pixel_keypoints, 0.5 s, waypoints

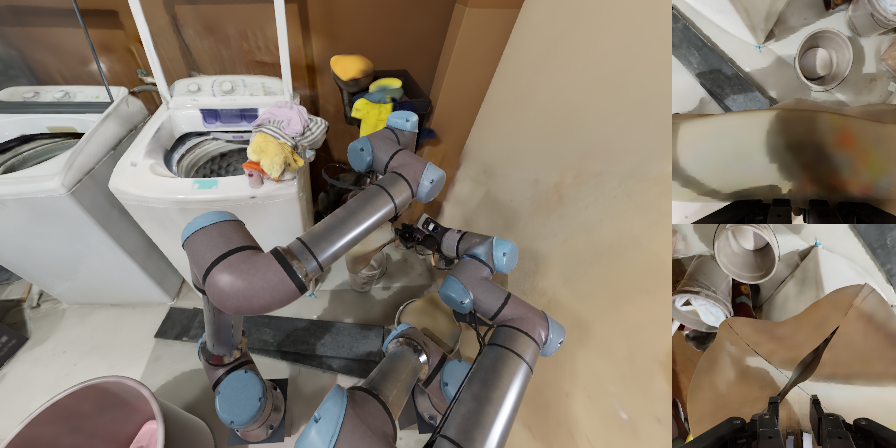R 210 17 815, -54 -19 82, -79 43 -42, 29. L 184 -20 816, 7 75 65, 79 -44 42, 10. Camera 1420, 1 -68 -73

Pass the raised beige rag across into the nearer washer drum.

R611527587593530590580539593 L525428371529475394524480401
